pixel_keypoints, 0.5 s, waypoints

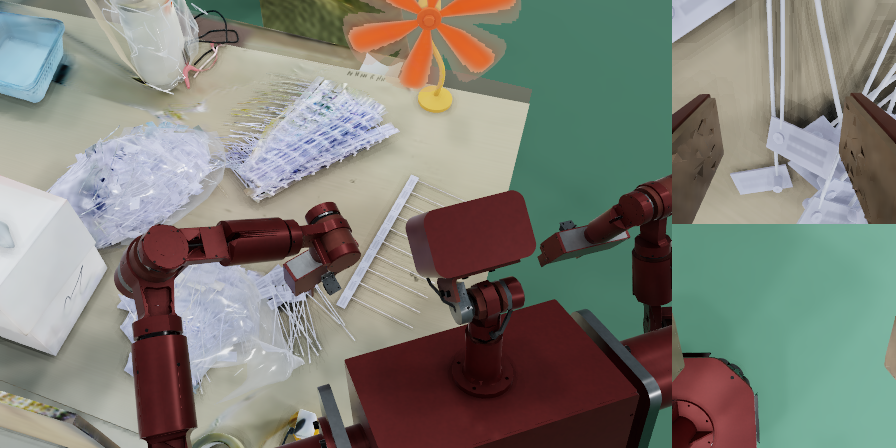R 474 67 1271, -9 33 94, 96 -21 17, 74. L -33 124 1242, -4 48 87, -83 47 -30, 40. Camera 1161, 0 -55 -84

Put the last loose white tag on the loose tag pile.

R750521500703555500742540500 L486557518479603517493590512
